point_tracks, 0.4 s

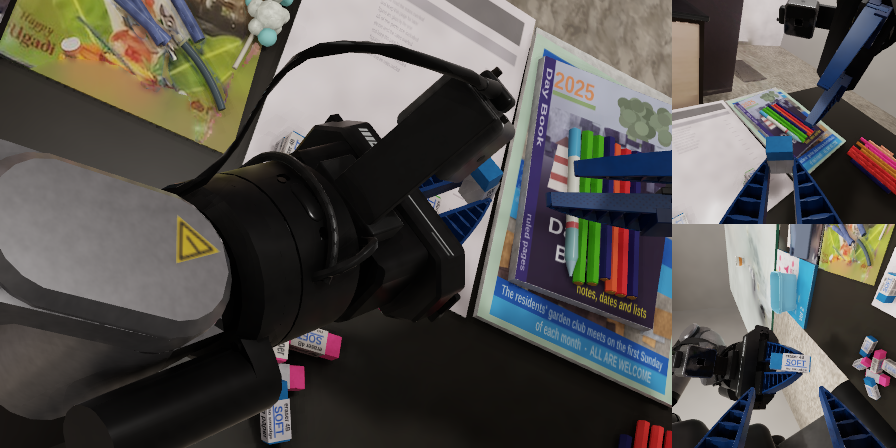R 151 -22 667, -99 -3 -11, -11 31 95, 52. L 78 -17 667, 66 -22 72, 57 77 -29, 16. Camera 708, 49 -27 -83
0: (766.2, 193.6, 0.680)
1: (600.5, 167.0, 0.633)
2: (562.7, 206.7, 0.702)
10: (335.3, 240.9, 0.580)
11: (481.2, 219.4, 0.662)
12: (445.5, 174.2, 0.672)

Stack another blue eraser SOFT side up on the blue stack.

0: (767.1, 192.7, 0.679)
1: (601.7, 165.8, 0.632)
2: (563.2, 205.6, 0.701)
10: (341.3, 241.6, 0.577)
11: (488.3, 215.0, 0.657)
12: (461.6, 172.9, 0.663)
